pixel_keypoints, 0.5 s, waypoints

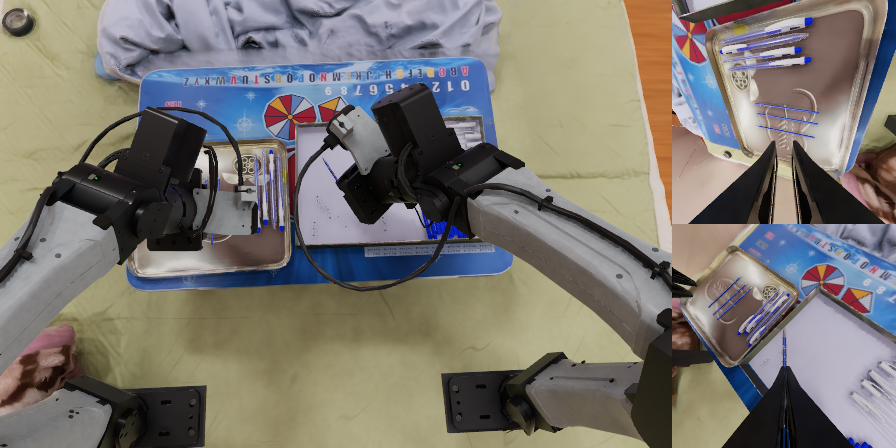R 12 -57 668, -56 -2 83, 64 -64 41, 2. L -200 -20 663, -2 -3 100, 0 100 3, 18. Camera 715, 3 -30 -95

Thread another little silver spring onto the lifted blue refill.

R441471491426483522438481514 L194444484251512469240474487
